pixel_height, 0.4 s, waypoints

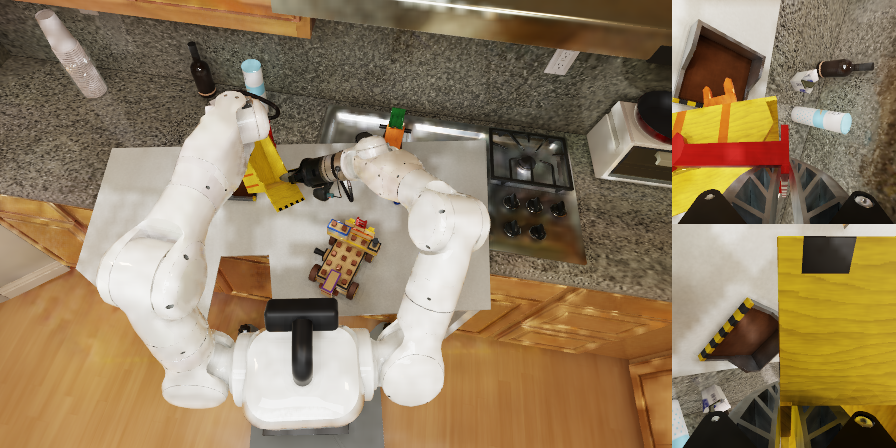R -129 879 638, -82 54 20, -52 -54 -67, 5. L -222 731 684, -20 72 67, -19 -70 69, 5. Camera 1085, 2 88 48, 100 -2 0

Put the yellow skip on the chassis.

R281176203503505506495 L238126349488489484512
